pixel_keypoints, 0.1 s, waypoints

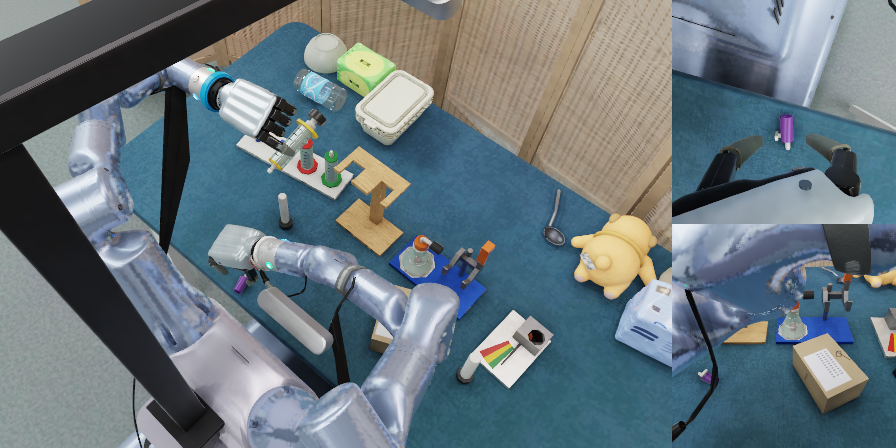R -199 105 1258, 1 59 81, -90 -35 27, 44, tips 3 67 132, 5 133 140, -7 87 84, -25 86 81, -44 91 80. L -86 -128 1096, 62 59 51, 45 27 -85, 29, tips -1 67 136, 1 121 144, 11 83 87, 29 84 82, 48 90 80. Camera 1196, 0 -51 -86

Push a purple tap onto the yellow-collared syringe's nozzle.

R391535506417589508387571509t500501500i500499500r500500500l500500500 L403319499453392511449389488t500500500i500500500l500500500
